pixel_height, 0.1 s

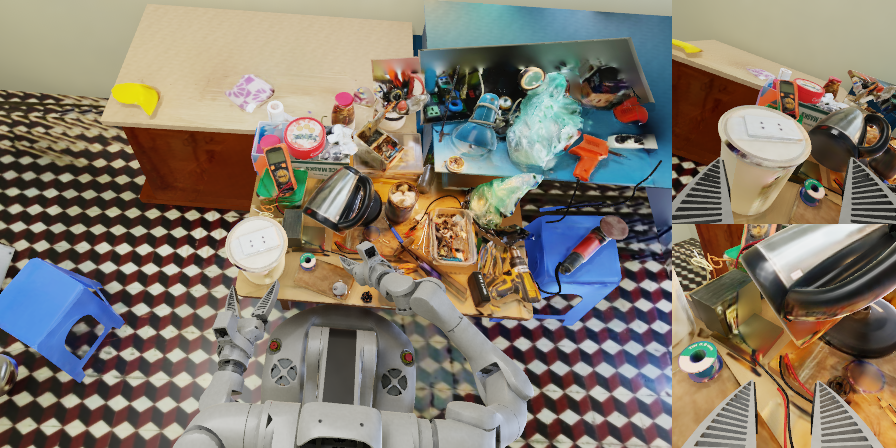R 70 1306 546, -35 71 61, 86 0 50, 58. L -202 1160 388, 10 35 93, 94 -33 3, 119. Camera 1403, 1 89 45, 100 -2 0

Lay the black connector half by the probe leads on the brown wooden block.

R360253095499507500496 L255287242500500500499
